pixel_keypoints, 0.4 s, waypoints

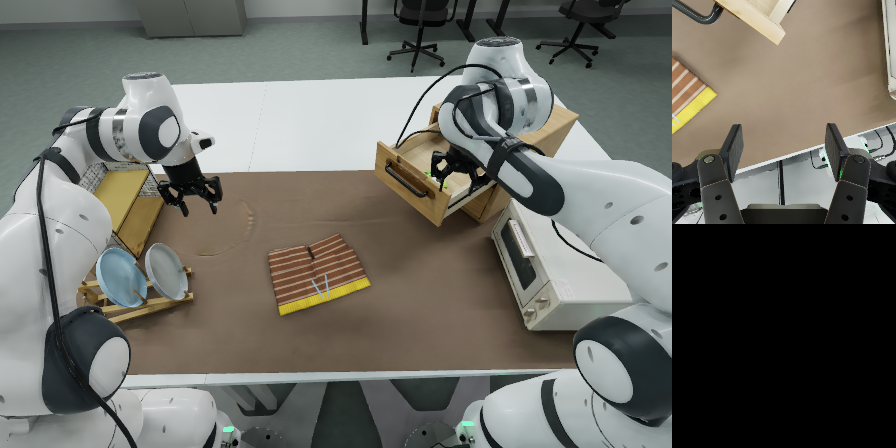R 294 -84 810, 6 66 75, 95 20 -25, 65. L -353 -32 855, 3 72 69, 99 -9 6, 68. Camera 956, -2 -64 -77

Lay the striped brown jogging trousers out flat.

R602429483578476491607495481 L372456503399511499371504516
